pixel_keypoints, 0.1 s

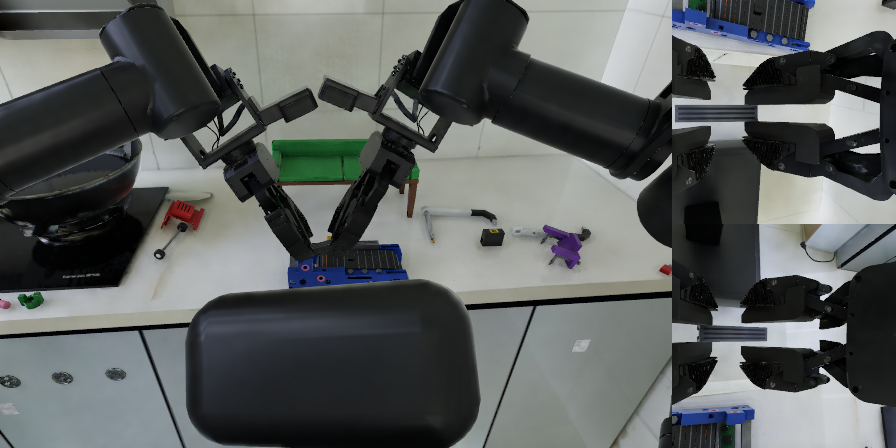R 3 21 625, -49 81 32, -9 -41 91, 16. L -46 32 626, 50 77 39, 8 41 -91, 24. Camera 562, 0 -83 -55

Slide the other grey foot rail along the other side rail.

R546418501504524512503515490 L424436500470544497469521503
